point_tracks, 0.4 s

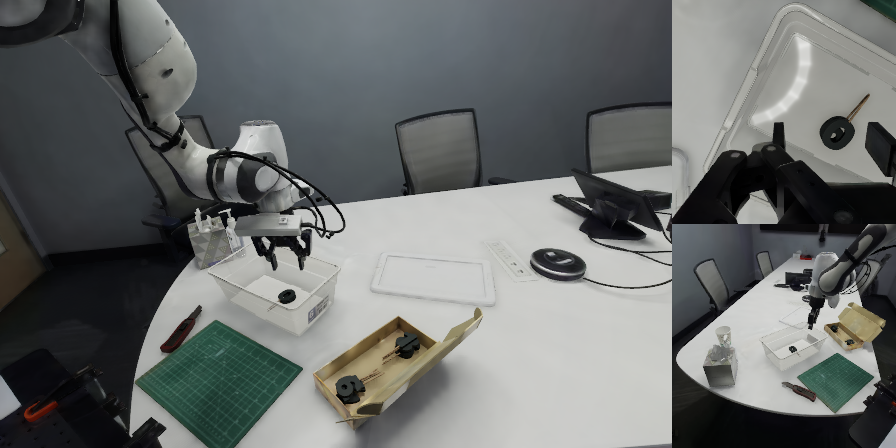R -116 102 836, 10 87 48, -99 3 16, 63. Camera 631, -9 -88 -46
0: (279.2, 223.2, 0.778)
1: (304.9, 266.1, 0.829)
2: (271.9, 266.3, 0.843)

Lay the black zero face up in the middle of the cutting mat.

0: (276.1, 236.9, 0.895)
1: (295.1, 278.8, 0.928)
2: (272.4, 270.8, 0.972)
